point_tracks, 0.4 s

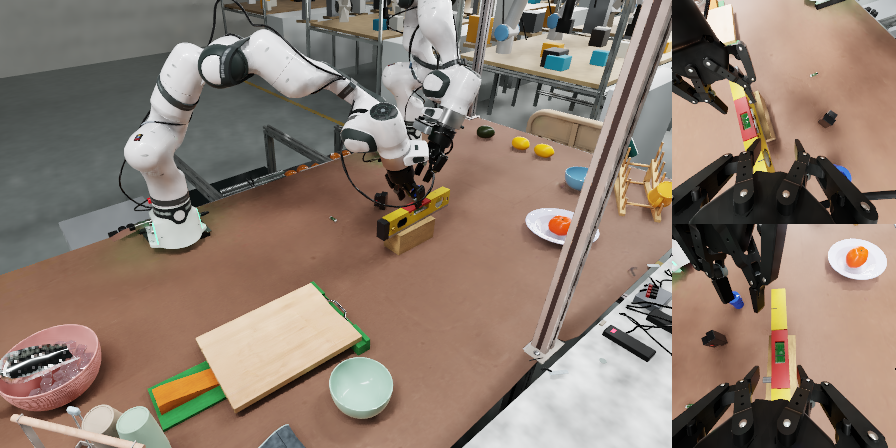R 230 -70 1379, 32 61 72, 64 42 -64, 63. L 283 -158 1464, -38 87 32, -31 -44 84, 58. Camera 857, -1 -84 -55
0: (401.8, 174.5, 1.293)
1: (400.3, 196.2, 1.406)
2: (420.4, 206.6, 1.353)
10: (438.4, 142.1, 1.426)
11: (416.4, 171.9, 1.497)
12: (427.7, 180.3, 1.431)

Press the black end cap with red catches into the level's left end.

0: (404.6, 179.5, 1.305)
1: (402.8, 200.3, 1.419)
2: (423.2, 210.6, 1.366)
10: (420.5, 142.5, 1.462)
11: (405.7, 170.0, 1.555)
12: (407.6, 179.0, 1.487)
